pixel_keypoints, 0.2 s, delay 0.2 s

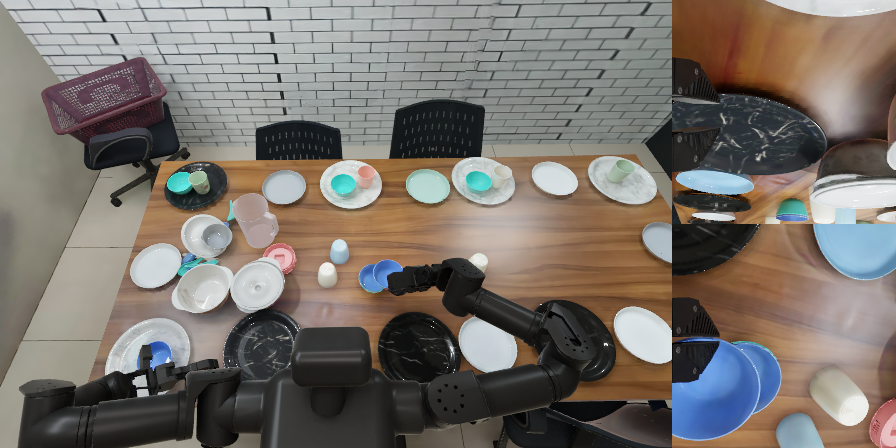R 195 219 1227, -35 35 87, -15 -94 32, 4. L -393 456 1148, 76 3 65, 51 -65 -57, 23. Camera 1273, -1 -55 -84

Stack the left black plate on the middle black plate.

R559573502544589504543583501 L339725500380706498376717502
